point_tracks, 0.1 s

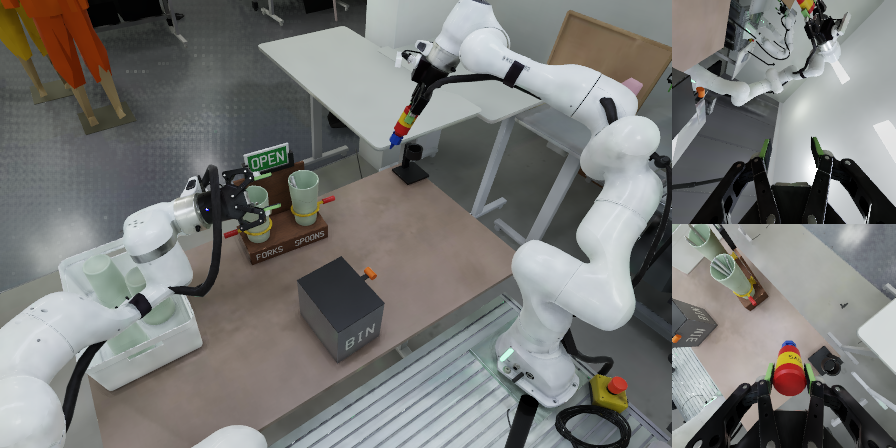R 220 -324 1240, -38 67 64, 15 -63 76, 47. L -141 -76 932, 96 -27 -9, -28 -95 -14, 62. Camera 982, 1 -70 -72
0: (430.1, 80.2, 1.163)
1: (409.2, 121.0, 1.214)
2: (409.5, 111.2, 1.265)
10: (223.7, 204.7, 0.943)
11: (267.9, 172.7, 0.926)
12: (278.8, 207.8, 0.938)

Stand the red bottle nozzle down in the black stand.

0: (429.9, 75.3, 1.183)
1: (412.4, 113.8, 1.252)
2: (412.2, 109.7, 1.272)
10: (223.7, 204.7, 0.943)
11: (267.9, 172.7, 0.926)
12: (278.7, 207.8, 0.938)
